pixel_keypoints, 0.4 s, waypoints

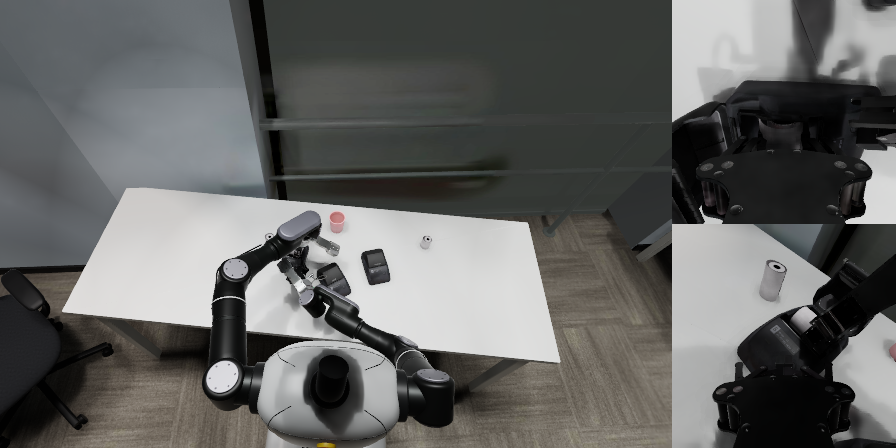R -162 168 1464, -34 -39 85, 80 -60 4, 0. L -154 109 1498, -23 38 90, -23 87 -43, 26. Camera 1349, 3 -56 -83

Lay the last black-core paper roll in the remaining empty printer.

R467589501457567502462562501 L466526500459551497463530502
